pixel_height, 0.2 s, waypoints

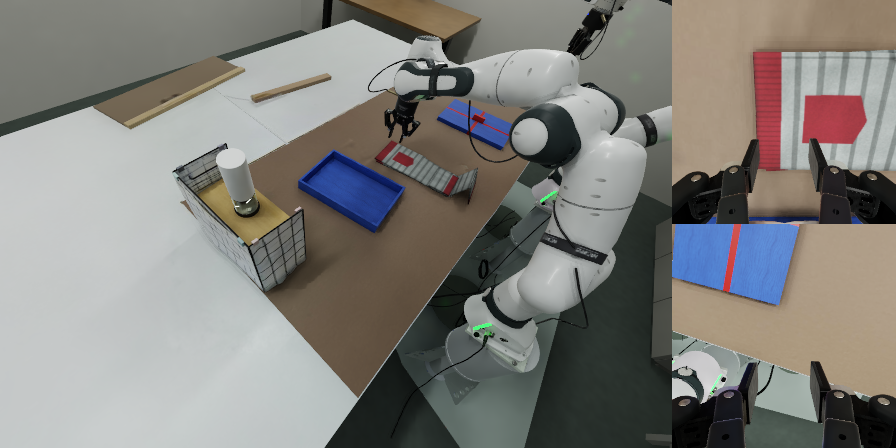R 998 389 1189, 0 100 0, 37 0 93, 40. L 310 630 896, 1 100 0, 83 -1 -55, 45. Camera 717, 9 81 58, 99 -11 0

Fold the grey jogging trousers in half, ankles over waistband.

R567059328 L392138075500501502501
